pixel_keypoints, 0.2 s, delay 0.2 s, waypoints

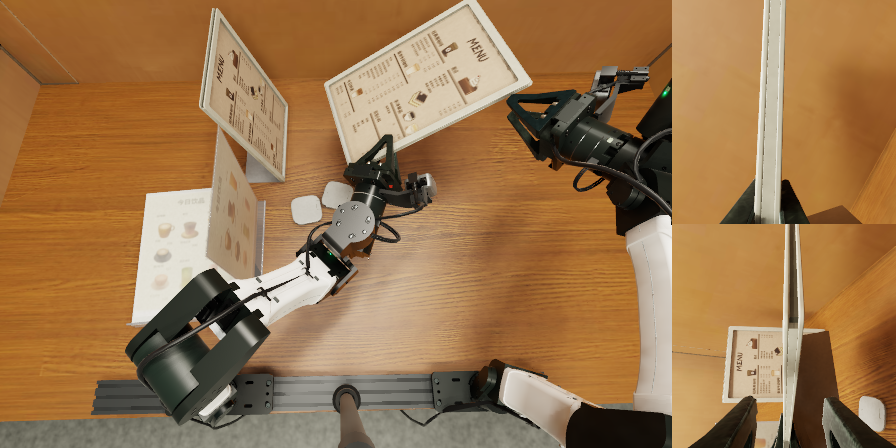R 262 -165 532, -60 -58 55, 45 32 83, 34. L 87 -135 616, 32 -93 20, 45 34 83, 8. Camera 793, 0 -34 -94

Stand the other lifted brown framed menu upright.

R722364567647299567651329555 L530479503553386499550376510
